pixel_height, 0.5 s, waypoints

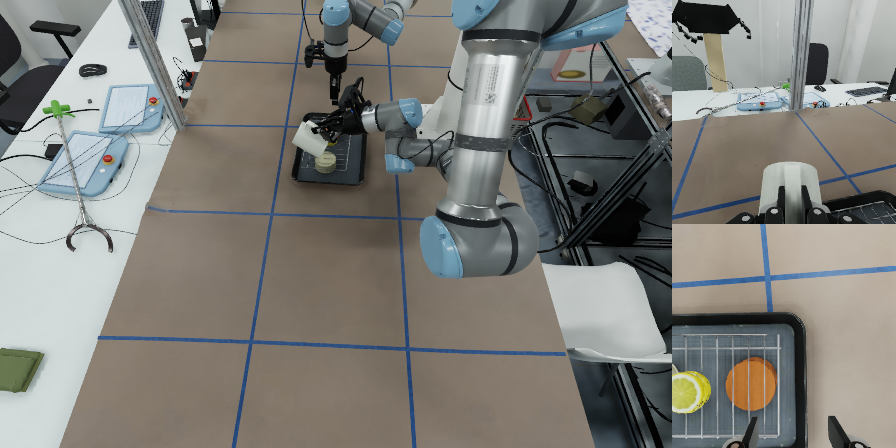R -2 888 1144, 0 100 0, 10 0 99, 68. L -60 821 912, -84 44 30, 32 -4 95, 17. Camera 1008, 0 83 56, 100 0 0

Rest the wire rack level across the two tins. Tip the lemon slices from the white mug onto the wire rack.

R335127107500500500499 L316185155491464457483
